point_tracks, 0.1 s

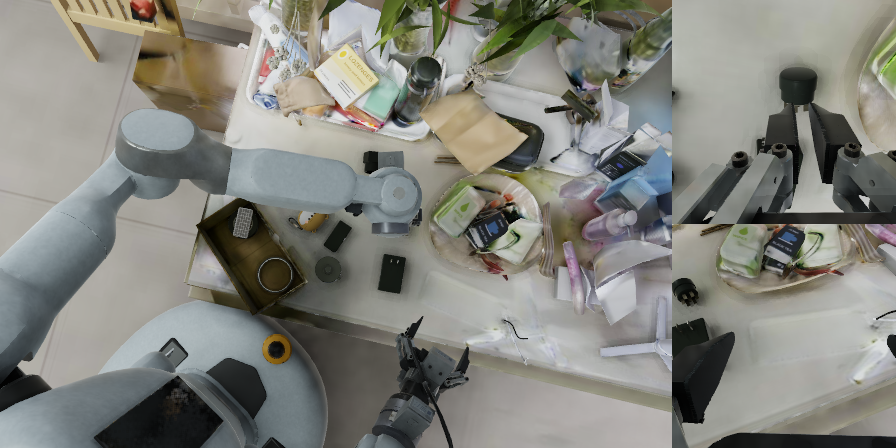R 204 203 1062, 46 -58 67, 83 55 -9, 98. L 132 -3 1156, 18 13 98, 98 -2 -17, 13. Camera 1220, -1 -13 -99
0: (421.3, 381.0, 0.981)
1: (418.1, 314.1, 1.067)
2: (471.4, 350.3, 1.056)
10: (396.3, 214.3, 1.039)
11: (408.6, 222.4, 1.154)
12: (392.5, 222.8, 1.159)

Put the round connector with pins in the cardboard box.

10: (396.2, 213.6, 1.040)
11: (409.1, 221.9, 1.154)
12: (391.5, 222.3, 1.160)
